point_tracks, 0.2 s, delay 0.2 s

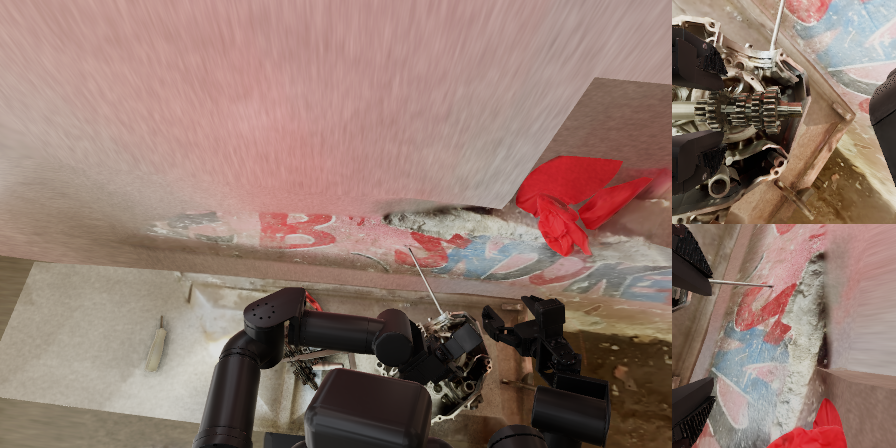R 399 181 1098, -18 -45 88, 97 -23 8, 82. L 276 330 1153, 40 14 90, 56 74 -37, 41. Camera 1300, -1 -43 -90
0: (530.4, 332.4, 0.993)
1: (482.6, 304.8, 1.093)
2: (522.8, 294.4, 1.102)
10: (436.0, 361.4, 1.045)
11: (453.9, 365.6, 1.142)
12: (438.0, 345.0, 1.165)

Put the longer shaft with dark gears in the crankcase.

10: (436.2, 363.1, 1.048)
11: (455.1, 369.3, 1.143)
12: (436.7, 345.1, 1.170)
